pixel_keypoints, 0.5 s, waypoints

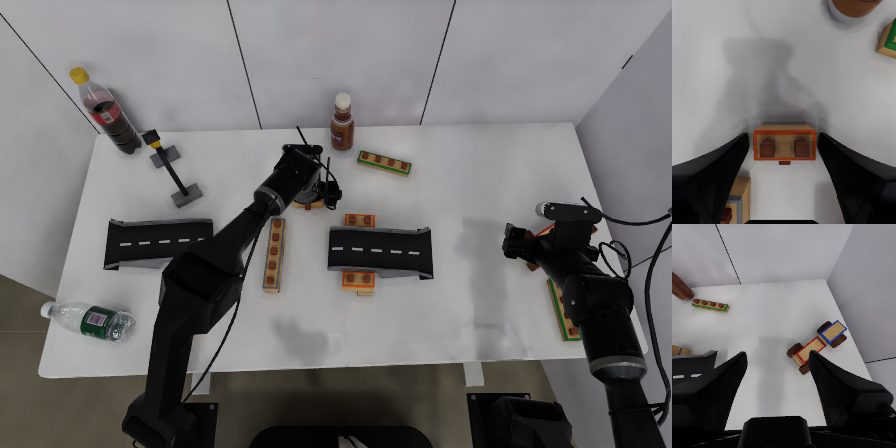R 350 15 737, 7 -36 93, 100 9 -4, 79. L -65 -58 947, 1 17 98, 100 1 -1, 84. Camera 852, 0 -43 -90

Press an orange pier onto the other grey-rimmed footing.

R726558500667509500727516500 L467439501487461501456461500
